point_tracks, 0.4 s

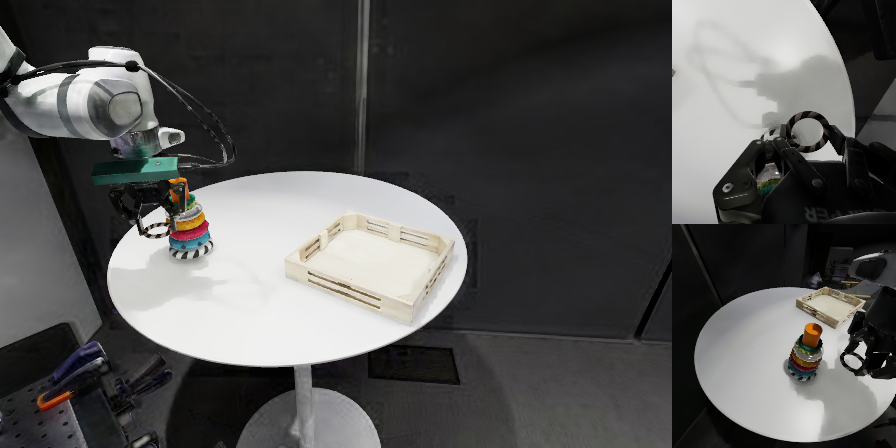R -374 10 795, -2 87 49, -97 11 -23, 60. Camera 520, 0 -88 -48
0: (144.9, 175.5, 0.736)
1: (178.3, 226.7, 0.804)
2: (137.5, 231.1, 0.786)

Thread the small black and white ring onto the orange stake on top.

0: (147.9, 114.7, 0.737)
1: (171.2, 172.0, 0.799)
2: (151.1, 173.6, 0.790)
